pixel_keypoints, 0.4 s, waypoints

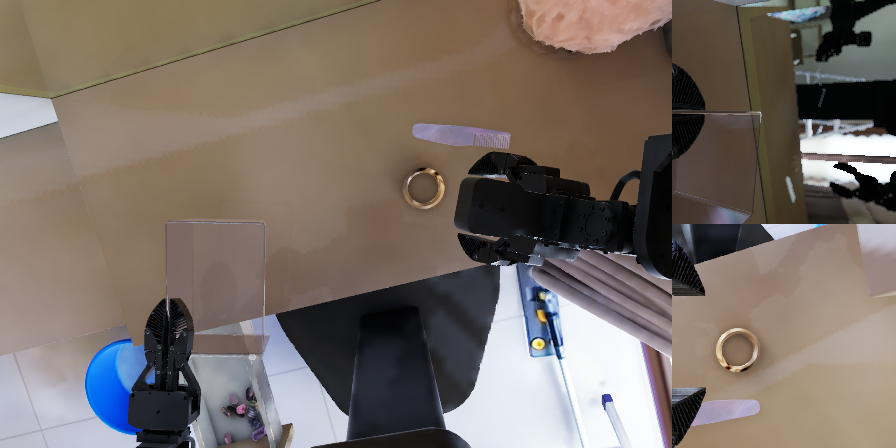R 167 -22 709, -33 -12 94, 15 -99 -7, 71. L -221 112 787, 4 -100 8, 100 3 -6, 3. Camera 855, -8 15 -99

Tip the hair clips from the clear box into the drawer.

R702488500631531500644414500 L334687510344554505331554507
